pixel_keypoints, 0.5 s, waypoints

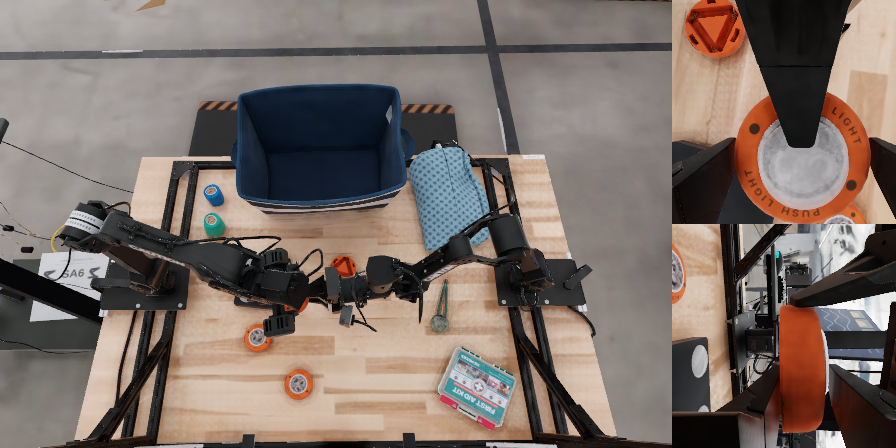R -77 160 906, -99 14 -1, -5 -42 -91, 24. L -97 163 900, 40 32 86, 14 90 -40, 67. Camera 1037, -1 -42 -91

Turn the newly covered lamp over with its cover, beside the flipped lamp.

R519596501467609496464604506 L427595498458643495454578501
